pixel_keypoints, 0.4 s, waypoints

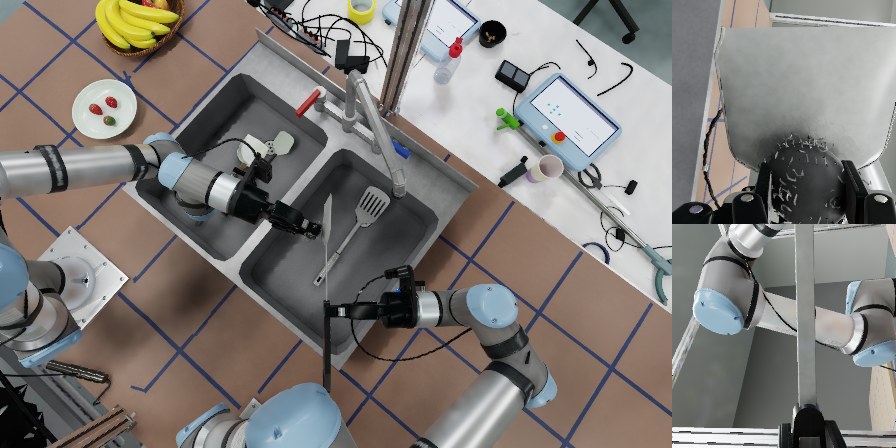R -12 176 664, -98 -3 -18, -18 21 96, 20. L -48 15 695, 91 40 8, 18 -21 -96, 40. Camera 976, -1 -18 -98

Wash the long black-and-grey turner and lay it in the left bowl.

R550628500495630515493629486 L418489473472524507471526452
